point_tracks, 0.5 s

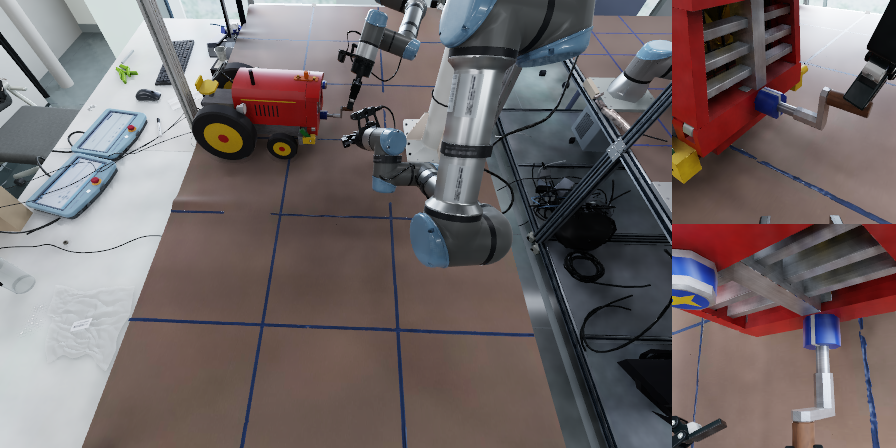R 54 -456 1321, -30 88 35, 6 -35 93, 15. L 54 -326 1277, -38 -27 88, 88 -39 26, 43. Camera 1009, 0 -56 -83
0: (360.4, 73.3, 1.278)
1: (350.0, 105.8, 1.304)
2: (350.2, 105.5, 1.337)
10: (365.2, 138.2, 1.171)
11: (357.8, 133.8, 1.285)
12: (343.1, 139.3, 1.269)

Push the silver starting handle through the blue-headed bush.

0: (356.6, 73.1, 1.279)
1: (346.4, 105.6, 1.312)
2: (346.5, 105.4, 1.330)
10: (365.3, 138.2, 1.171)
11: (357.9, 133.8, 1.285)
12: (343.2, 139.3, 1.269)
